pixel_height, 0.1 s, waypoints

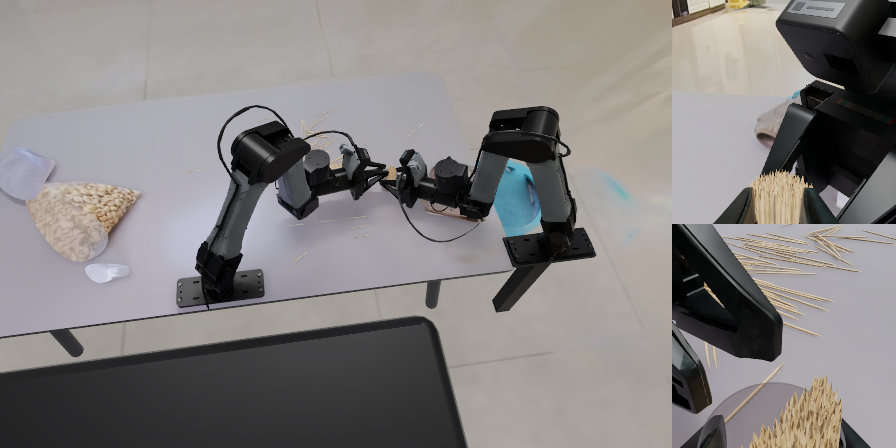R 137 1000 731, -83 26 49, 50 0 86, 37. L 117 958 725, 95 4 30, 30 -1 -96, 19. Camera 1037, 0 86 51, 100 0 0

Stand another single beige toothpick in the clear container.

R387178037500501500492 L375174088499500501501
